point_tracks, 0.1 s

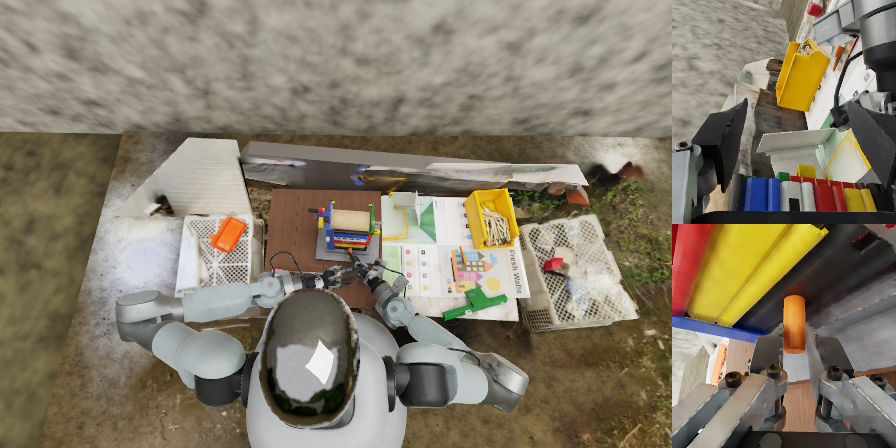R 57 117 1316, -54 -60 59, 52 31 80, 14. L 73 164 1122, 96 -18 20, -6 58 81, 63. Camera 1337, 0 -33 -94
0: (369.3, 275.7, 1.246)
1: (348.6, 253.2, 1.302)
2: (352.8, 255.3, 1.329)
10: (322.9, 281.4, 1.098)
11: (356.8, 279.4, 1.155)
12: (359.7, 267.8, 1.088)

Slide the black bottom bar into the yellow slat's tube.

0: (368.5, 275.6, 1.246)
1: (348.7, 253.5, 1.308)
2: (351.2, 254.8, 1.324)
10: (322.8, 281.3, 1.098)
11: (356.7, 279.4, 1.156)
12: (359.7, 267.7, 1.087)
